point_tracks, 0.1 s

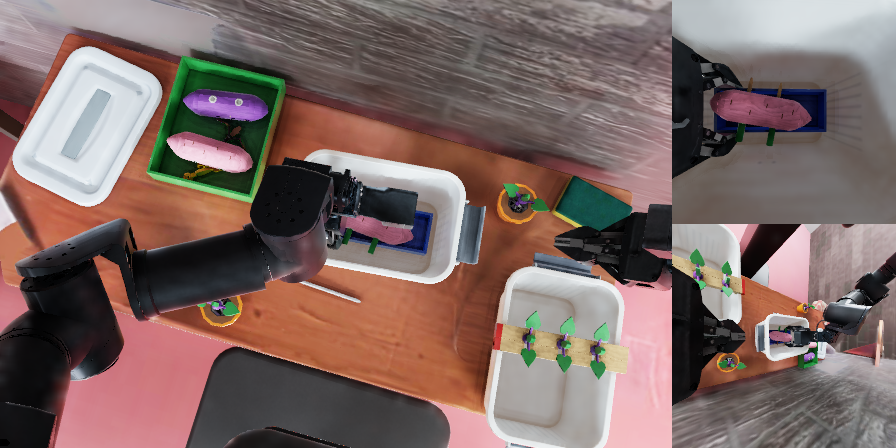R 294 27 832, -72 -7 69, 23 -96 15, 0. L 3 -11 1033, 14 19 97, -20 97 -16, 64. Camera 1049, 0 -17 -99
0: (671.6, 254.4, 0.750)
1: (568.2, 252.8, 0.831)
2: (571.0, 237.5, 0.834)
10: (325.9, 200.2, 0.916)
11: (332.4, 243.3, 1.026)
12: (343.1, 191.3, 1.040)

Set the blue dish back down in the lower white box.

0: (671.8, 254.6, 0.749)
1: (568.2, 252.8, 0.831)
2: (571.1, 237.5, 0.834)
10: (325.4, 203.0, 0.929)
11: (334.3, 233.3, 1.042)
12: (339.7, 207.0, 1.049)
